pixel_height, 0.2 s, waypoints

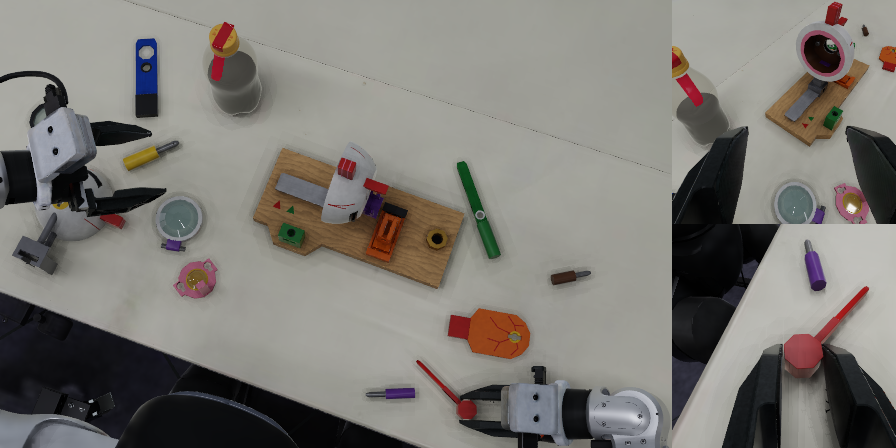R 146 928 37, -86 50 5, 6 1 100, 20. L -183 763 262, 87 43 25, 28 -2 -96, 56. Camera 941, 0 97 26, 100 0 0

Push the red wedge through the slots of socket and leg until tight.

R470408035500502500480 L146164178500500500501
